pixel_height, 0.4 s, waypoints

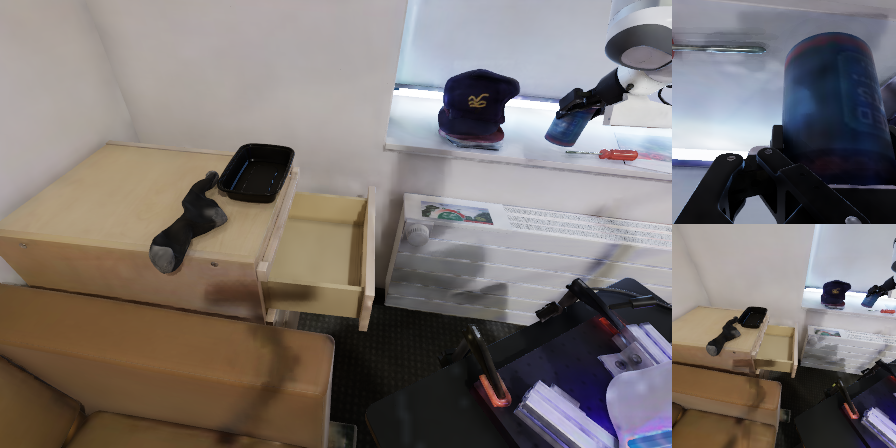R 611 313 789, 1 76 65, -100 -1 3, 73. Camera 480, 3 66 75, 100 -5 0

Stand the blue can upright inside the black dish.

R526116180500474499460
